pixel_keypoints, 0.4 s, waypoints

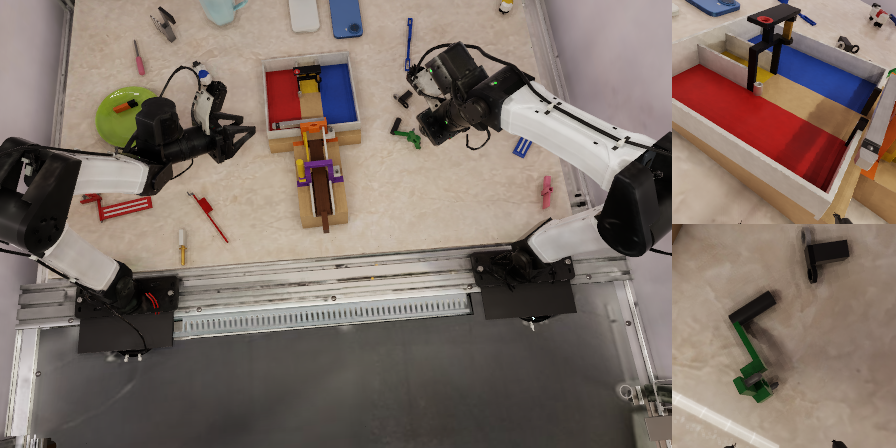R 191 -200 894, -17 -6 98, 81 -57 10, 42. L -191 -202 930, 76 -39 52, 63 60 -49, 44. Camera 912, 0 -28 -96

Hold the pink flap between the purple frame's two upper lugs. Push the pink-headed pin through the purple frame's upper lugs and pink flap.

R688314509651366509683354503 L327333490380307525352300516
